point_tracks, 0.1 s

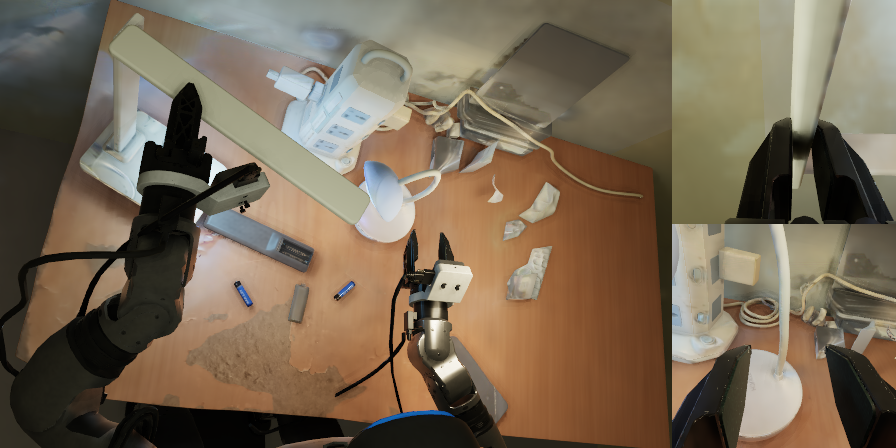R 140 22 844, 3 -92 39, 98 11 19, 41. L -146 -126 548, 8 -95 30, -36 26 90, 10. Camera 867, 37 -23 -90
0: (430.7, 316.0, 0.797)
1: (408.9, 236.1, 0.838)
2: (446.8, 240.5, 0.849)
10: (168.0, 211.5, 0.512)
11: (186.5, 103.9, 0.561)
12: (190.3, 89.8, 0.535)

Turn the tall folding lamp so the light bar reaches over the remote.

0: (431.5, 315.9, 0.796)
1: (409.6, 236.1, 0.838)
2: (448.4, 240.8, 0.850)
10: (177.5, 208.7, 0.529)
11: (183.5, 98.5, 0.567)
12: (186.3, 89.7, 0.550)
